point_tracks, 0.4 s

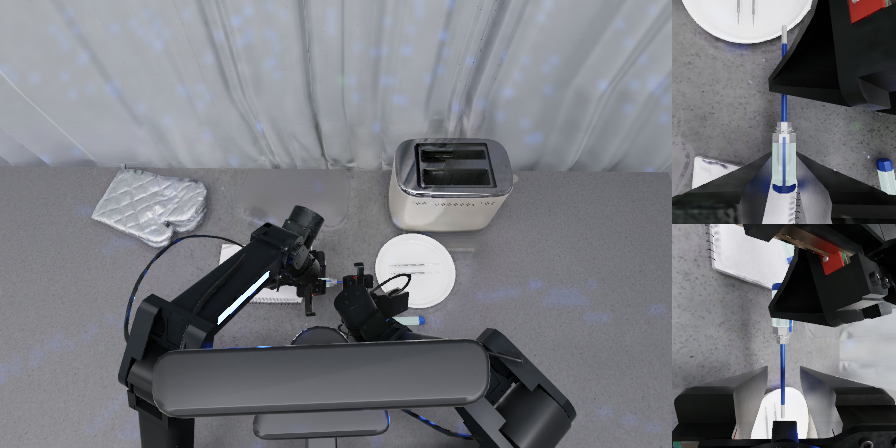R 29 129 865, -17 -35 92, 2 -94 -35, 31. L -30 123 868, 30 38 87, 5 91 -42, 18. Camera 929, -2 -47 -89
0: (363.1, 316.1, 0.755)
1: (349.4, 295.0, 0.874)
2: (350.1, 273.9, 0.856)
10: (301.0, 265.0, 0.763)
11: (322.3, 290.4, 0.860)
12: (321.8, 273.2, 0.876)

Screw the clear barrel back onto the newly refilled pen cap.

0: (390.5, 313.7, 0.755)
1: (372.9, 294.3, 0.875)
2: (374.0, 272.5, 0.858)
10: (300.4, 264.9, 0.763)
11: (321.4, 286.1, 0.864)
12: (321.1, 277.0, 0.872)
